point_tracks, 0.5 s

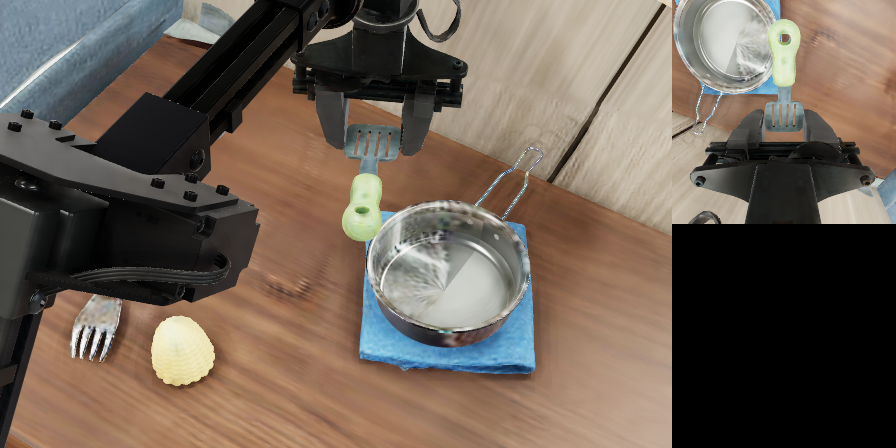R 23 -61 680, 0 61 79, -99 -10 7, 33. Camera 579, 0 -62 -78
0: (381.5, -30.7, 0.585)
1: (417.9, 128.6, 0.679)
2: (330.8, 120.8, 0.682)

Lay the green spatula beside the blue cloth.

0: (520.4, 30.9, 0.562)
1: (509.2, 187.9, 0.655)
2: (476.0, 180.1, 0.659)
